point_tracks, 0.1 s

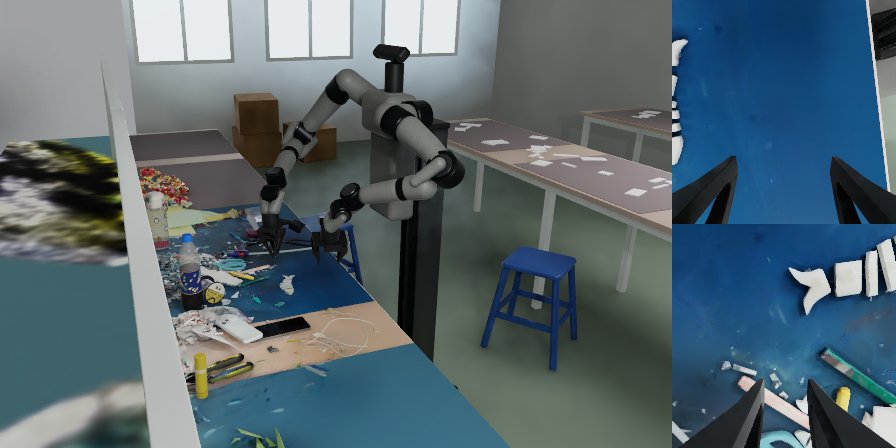R -200 90 1973, 8 95 31, -29 32 -90, 27. L -24 112 1873, -5 79 61, 99 -6 15, 59. Base. Camera 842, 0 -94 -34
0: (270.6, 216.7, 1.936)
1: (277.4, 249.0, 1.994)
2: (272.0, 254.2, 1.952)
10: (330.0, 229.9, 1.800)
11: (340.8, 259.4, 1.879)
12: (315.7, 261.0, 1.867)
base: (0.000, 0.000, 0.000)

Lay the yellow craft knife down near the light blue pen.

0: (270.6, 216.7, 1.936)
1: (277.5, 249.0, 1.994)
2: (272.0, 254.2, 1.952)
10: (330.0, 230.0, 1.800)
11: (341.1, 259.4, 1.879)
12: (315.6, 261.1, 1.867)
base: (0.010, -0.001, 0.001)
